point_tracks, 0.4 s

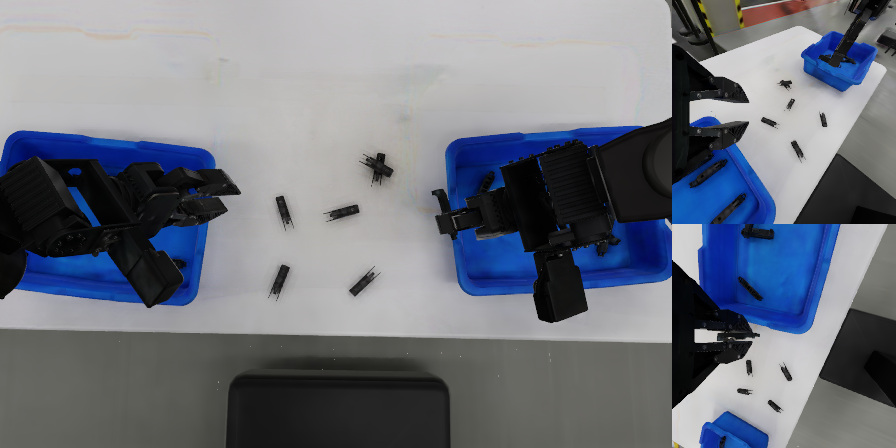R 159 -4 740, -29 10 95, -91 27 -31, 14. L -154 -38 722, 53 -9 85, -60 66 45, 31. Camera 851, 0 -14 -99
0: (499.5, 210.6, 0.626)
1: (459.6, 218.0, 0.746)
2: (439.2, 224.5, 0.735)
10: (151.3, 201.2, 0.620)
11: (214.2, 208.8, 0.733)
12: (233.1, 183.3, 0.710)

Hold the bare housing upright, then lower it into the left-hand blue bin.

0: (480.0, 209.3, 0.619)
1: (431.1, 221.8, 0.733)
2: (420.1, 227.7, 0.724)
10: (174.7, 191.7, 0.623)
11: (247.3, 203.9, 0.724)
12: (267.4, 183.4, 0.692)
